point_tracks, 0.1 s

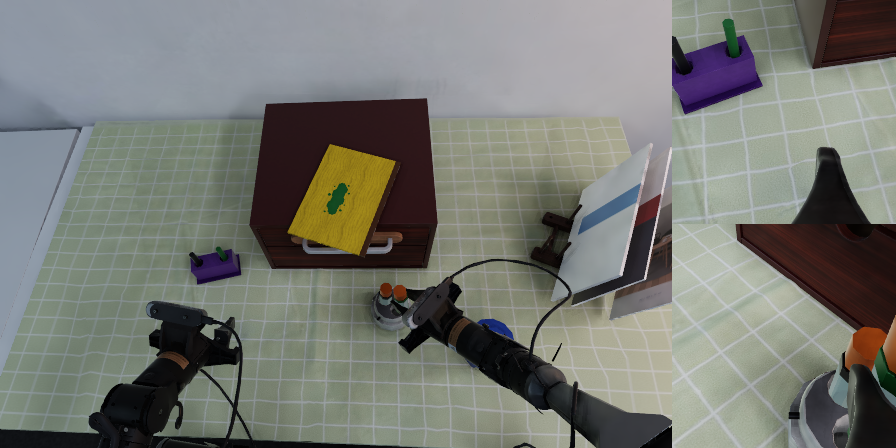R 122 138 843, -56 -27 79, 69 -68 25, 24. L -201 165 773, 22 -32 92, 97 15 -18, 43. Camera 945, -8 -48 -88
0: (452.2, 329.4, 0.748)
1: (394.7, 308.6, 0.837)
2: (410.3, 291.2, 0.848)
10: (177.6, 365.6, 0.663)
11: (233.8, 326.1, 0.768)
12: (198.8, 318.9, 0.779)

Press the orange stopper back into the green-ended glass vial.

0: (455.4, 325.2, 0.759)
1: (398.0, 302.5, 0.843)
2: (404.9, 295.3, 0.851)
10: (175.6, 364.8, 0.664)
11: (230.6, 324.3, 0.770)
12: (194.8, 317.9, 0.780)
